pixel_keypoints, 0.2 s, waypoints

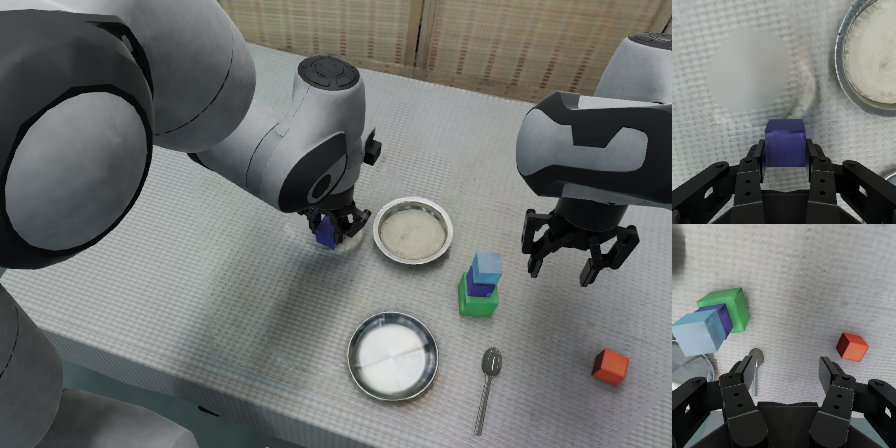R 310 65 745, -3 74 67, 97 17 -14, 58. L -13 8 869, -2 54 84, 89 40 -23, 32. Camera 812, 1 -55 -84

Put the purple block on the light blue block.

R778518476709593488771616486 L500419459505496467495488459
